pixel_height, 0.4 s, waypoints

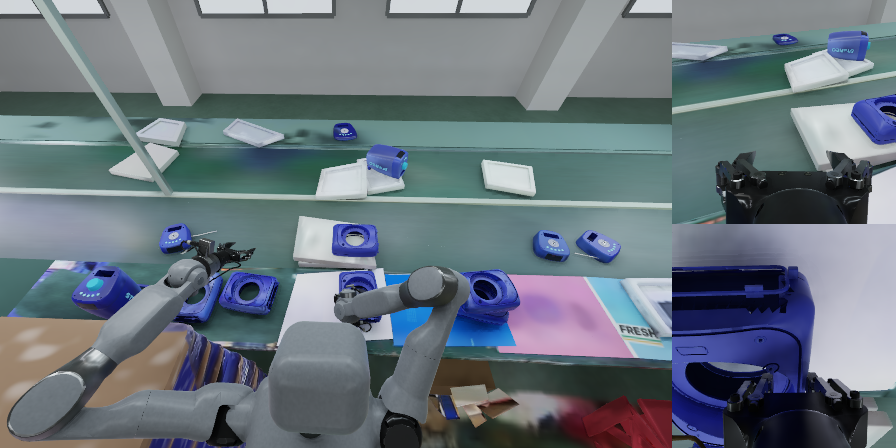R 23 1114 543, -4 81 58, -100 -1 -6, 34. L -369 854 626, 24 57 78, 95 1 -30, 88. Camera 1191, -1 76 65, 100 1 0

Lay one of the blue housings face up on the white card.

R344294074501501498480
